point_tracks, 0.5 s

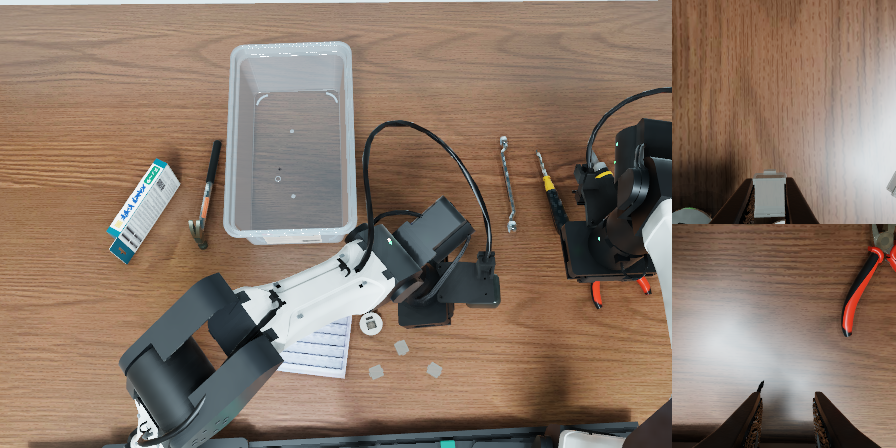R 320 57 803, 2 35 94, 100 -4 -1, 26. L 151 109 885, 47 34 82, -2 93 -37, 15. Camera 926, -3 -34 -94
0: (624.5, 237.0, 0.691)
1: (568.5, 269.0, 0.803)
2: (604.3, 267.8, 0.803)
10: (411.5, 278.8, 0.787)
11: (443.6, 313.7, 0.879)
12: (442.5, 289.2, 0.892)

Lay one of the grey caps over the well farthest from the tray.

0: (624.5, 237.0, 0.691)
1: (568.5, 268.9, 0.803)
2: (604.2, 267.6, 0.803)
10: (392.1, 266.9, 0.786)
11: (424.4, 273.5, 0.892)
12: (409.0, 257.1, 0.902)
